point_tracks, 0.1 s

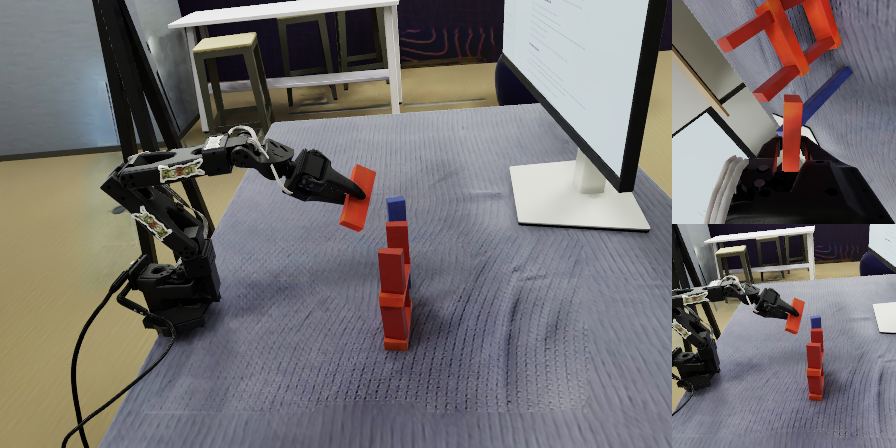R 25 -37 693, 90 36 26, -39 34 86, 14. Camera 483, -12 -86 -50
0: (269.7, 158.8, 0.661)
1: (361.2, 189.9, 0.678)
2: (350.2, 200.1, 0.707)

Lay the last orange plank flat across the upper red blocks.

0: (268.0, 173.9, 0.650)
1: (365.6, 189.1, 0.652)
2: (361.9, 199.6, 0.667)
